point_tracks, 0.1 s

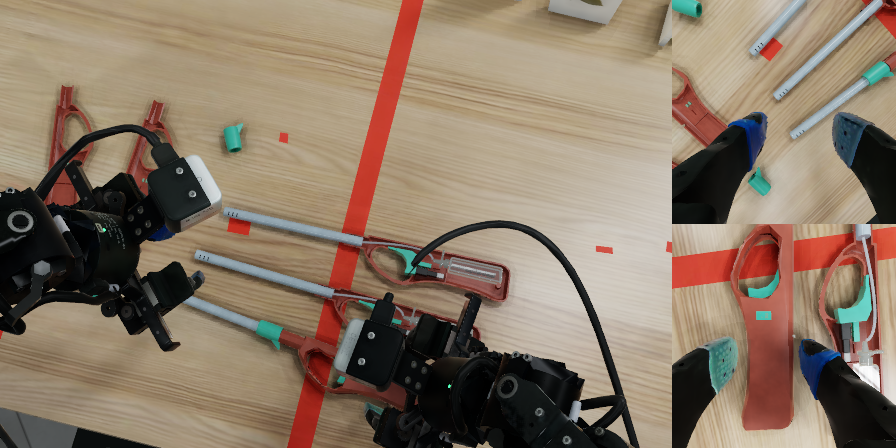R 41 137 886, -47 6 88, 37 -89 26, 39. L -129 27 856, 40 5 91, 50 82 -27, 43. Camera 902, 0 -29 -96
0: (465.8, 395.5, 0.781)
1: (371.4, 416.3, 0.878)
2: (395.9, 352.1, 0.894)
10: (89.5, 252.9, 0.746)
11: (197.4, 288.7, 0.847)
12: (162.0, 225.3, 0.864)

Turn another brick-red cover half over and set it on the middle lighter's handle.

0: (467.2, 394.2, 0.775)
1: (372.2, 415.0, 0.872)
2: (396.7, 350.8, 0.888)
10: (63.6, 238.6, 0.753)
11: (169.4, 261.6, 0.860)
12: (118.2, 210.3, 0.874)
